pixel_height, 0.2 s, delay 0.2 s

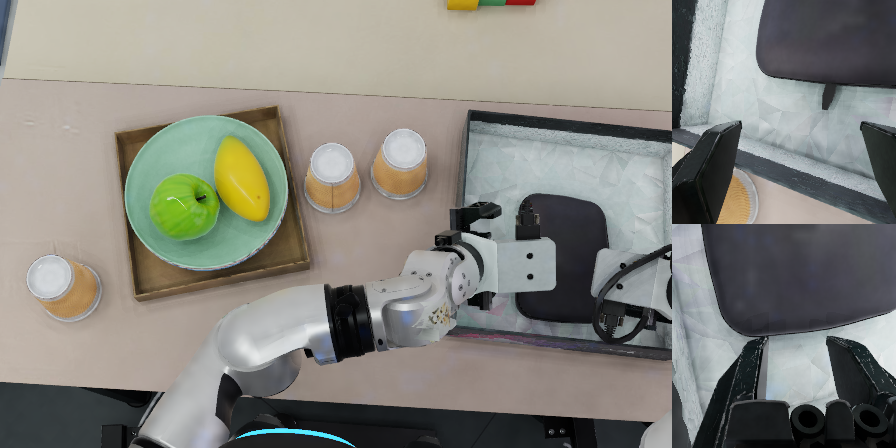R 316 855 199, -28 92 28, 19 -24 95, 34. L 172 827 237, 50 76 43, 6 46 -88, 69. Camera 911, 0 95 30, 100 0 0

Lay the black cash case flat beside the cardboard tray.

R625286059501500502500 L500235078498494500501
